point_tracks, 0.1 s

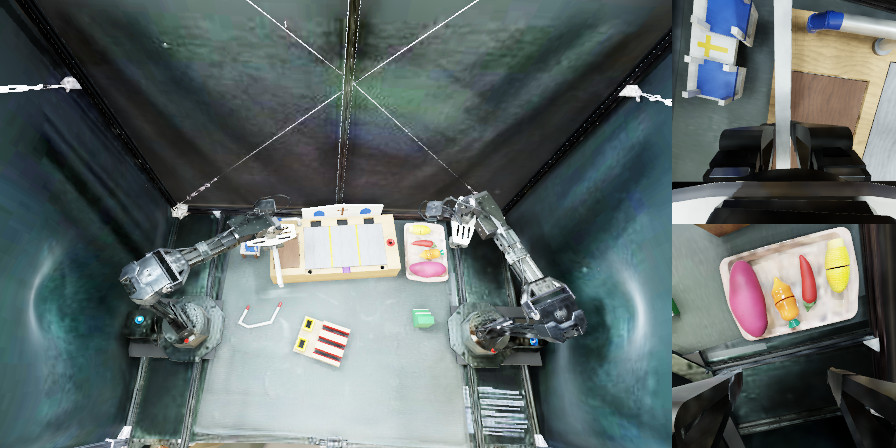R 370 36 1143, -2 43 90, 27 -87 42, 65. L -202 75 1211, -5 31 95, 98 -18 11, 9. Camera 1249, 3 -43 -90
0: (468.7, 218.5, 1.035)
1: (453.5, 247.9, 1.126)
2: (457.3, 223.9, 1.161)
10: (270.4, 236.5, 1.098)
11: (279.0, 246.0, 1.213)
12: (270.2, 247.6, 1.210)

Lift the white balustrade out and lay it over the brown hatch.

0: (468.6, 218.6, 1.035)
1: (453.5, 248.0, 1.125)
2: (457.2, 224.0, 1.161)
10: (270.2, 236.2, 1.099)
11: (281.7, 245.2, 1.216)
12: (267.0, 248.0, 1.210)
